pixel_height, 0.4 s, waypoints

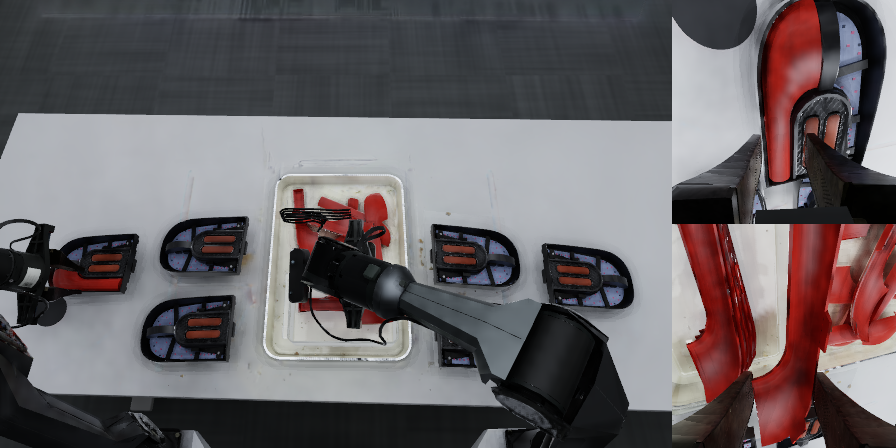R 33 749 267, 21 93 30, 2 -31 95, 44. L -464 775 270, 32 93 17, 4 -20 98, 32. Camera 856, -1 90 43, 100 2 0

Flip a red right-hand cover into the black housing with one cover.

R373285153478504544487 L126246149522481486501
